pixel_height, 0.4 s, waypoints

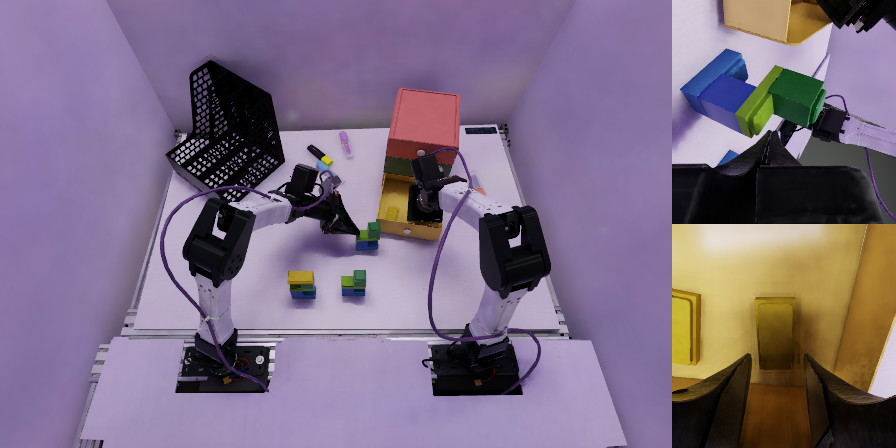R 221 912 567, 4 89 45, 99 0 -10, 41. L 32 865 505, 89 46 1, 46 -89 3, 0. Camera 952, -2 86 52, 100 2 0

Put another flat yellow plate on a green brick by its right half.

R420219030501499500499 L356229087500500500500
